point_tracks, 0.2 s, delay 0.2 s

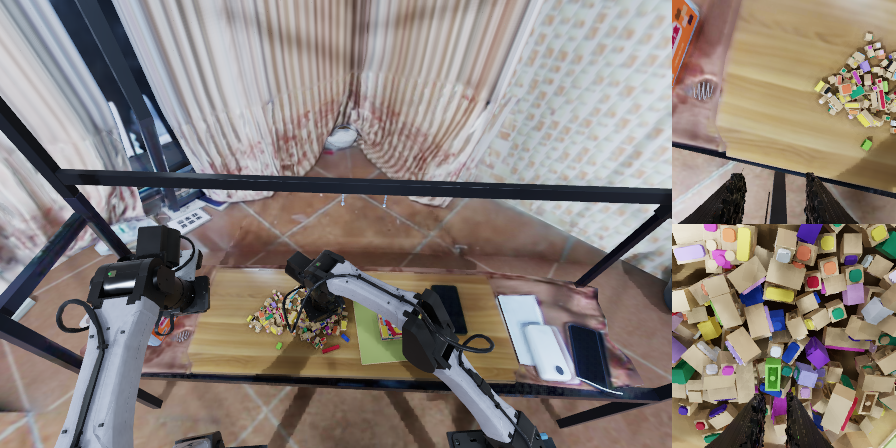R -38 259 838, -4 65 76, 87 -34 34, 13. L -300 168 643, -7 36 93, 98 -13 12, 31. Camera 843, 1 -67 -74
0: (323.1, 296.1, 0.747)
1: (317.4, 318.8, 0.832)
2: (327.8, 313.6, 0.844)
10: (172.5, 293.8, 0.532)
11: (209.2, 299.8, 0.647)
12: (184.6, 303.5, 0.640)

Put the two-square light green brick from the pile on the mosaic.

0: (322.8, 297.4, 0.753)
1: (317.1, 319.6, 0.839)
2: (327.4, 314.4, 0.850)
10: (172.7, 293.7, 0.532)
11: (209.0, 299.8, 0.647)
12: (184.9, 303.5, 0.641)
